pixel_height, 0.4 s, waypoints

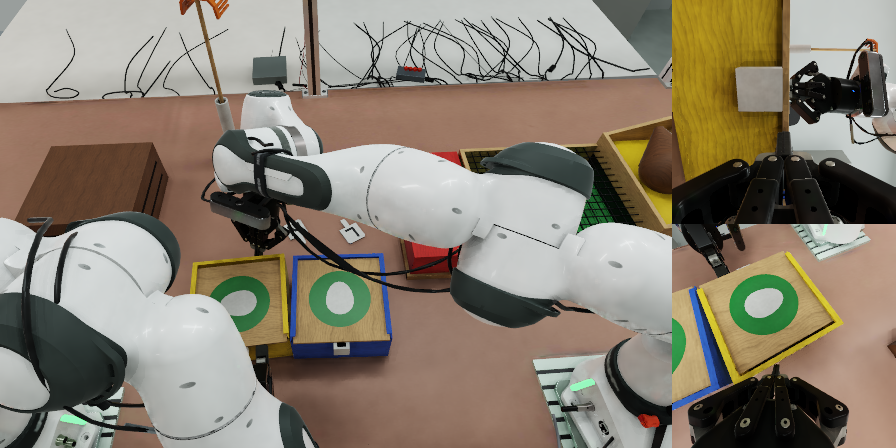R -171 787 509, -14 93 -34, -92 0 40, 0. L -140 780 290, -12 -2 99, 0 -100 -2, 0. Camera 869, 0 80 60, 100 0 0

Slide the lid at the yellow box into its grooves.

R259254082500501500501 L260347091497501500501
